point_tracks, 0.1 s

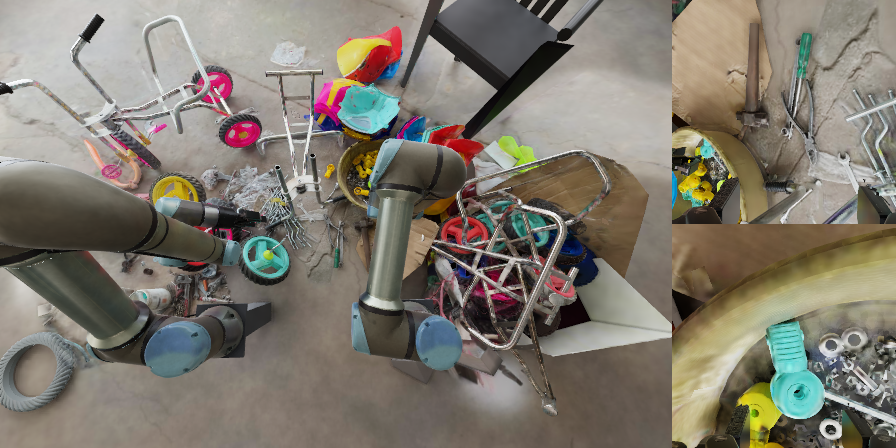R 282 -148 1241, 35 11 93, -93 -6 36, 56. L -296 -8 912, 61 10 79, -78 25 57, 70. Camera 1290, 1 -23 -97
0: (386.6, 190.0, 1.129)
1: (397.6, 195.6, 1.227)
2: (382.9, 195.4, 1.254)
10: (228.6, 218.2, 0.818)
11: (252.0, 224.8, 0.938)
12: (266.1, 218.8, 0.886)

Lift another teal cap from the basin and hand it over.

0: (386.6, 190.9, 1.142)
1: (397.5, 196.3, 1.240)
2: (382.9, 196.3, 1.267)
10: (228.6, 218.1, 0.818)
11: (251.9, 224.7, 0.938)
12: (266.0, 218.7, 0.886)
